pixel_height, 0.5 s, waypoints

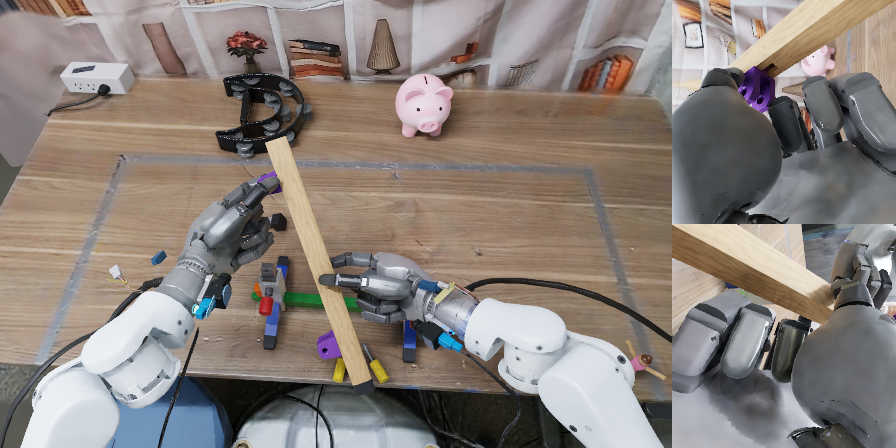R -17 597 287, -99 -3 -11, 10 -76 -64, 27, tips -37 -147 233, -36 -183 234, -9 -140 134, 11 -142 126, 27 -153 114. L -86 506 387, 82 -30 48, -10 76 64, 26, tips -39 151 227, -39 186 228, -13 148 138, 9 151 137, 24 157 119. Camera 786, 0 85 53, 100 0 0

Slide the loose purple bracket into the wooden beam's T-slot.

R324277189500500500473t500500500i500500500l500500500 L278193271500500499474t500500500i500500500
